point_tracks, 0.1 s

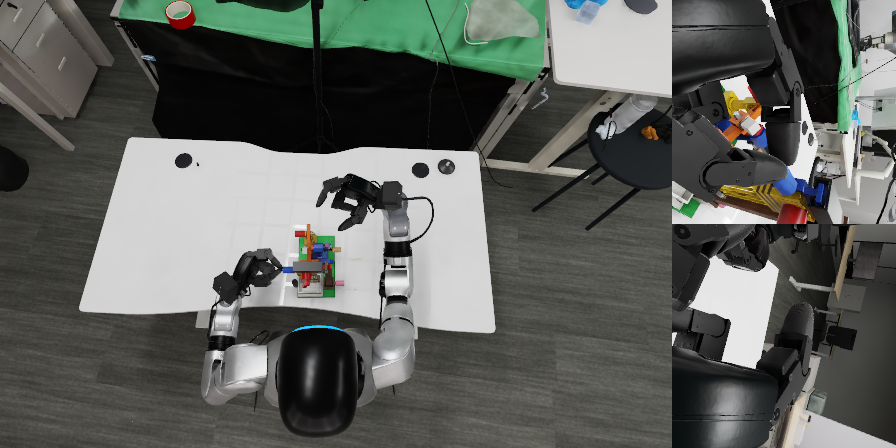R -12 -20 811, -69 70 -20, -67 -72 -18, 60, tips 1 49 136, -2 120 131, -42 45 65. L -137 112 924, 100 6 1, -5 98 -19, 0, tips 17 -83 121, 16 -87 126, -36 -43 61. Camera 1091, 0 -36 -93
0: (367.3, 178.0, 0.835)
1: (342.6, 228.1, 0.818)
2: (317.8, 201.7, 0.804)
3: (0.001, 0.049, 0.136)
4: (-0.002, 0.120, 0.131)
5: (-0.042, 0.045, 0.065)
10: (232.5, 266.5, 0.922)
11: (280.6, 273.3, 0.922)
12: (281.3, 265.2, 0.926)
13: (0.017, -0.083, 0.121)
14: (0.016, -0.087, 0.126)
15: (-0.036, -0.043, 0.061)

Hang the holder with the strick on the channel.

0: (367.3, 178.1, 0.835)
1: (343.4, 229.1, 0.819)
2: (316.8, 200.8, 0.804)
3: (0.001, 0.050, 0.136)
10: (228.8, 267.0, 0.925)
11: (276.6, 274.5, 0.924)
12: (277.4, 266.5, 0.928)
15: (-0.036, -0.043, 0.060)
